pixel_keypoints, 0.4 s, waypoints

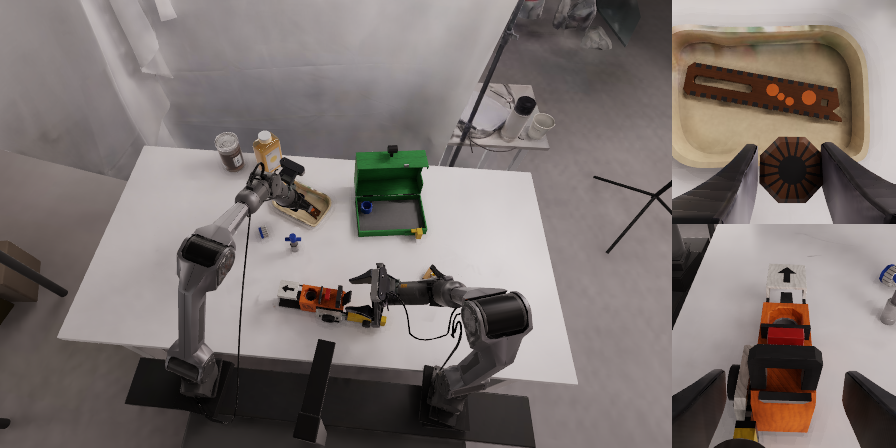R 44 183 986, -89 12 45, 14 -85 50, 69. L -124 -69 1154, 23 15 96, 85 45 -28, 34. Camera 1059, 1 -51 -86

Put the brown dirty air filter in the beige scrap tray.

R561603500515632498519579502 L441448530457458534451455525
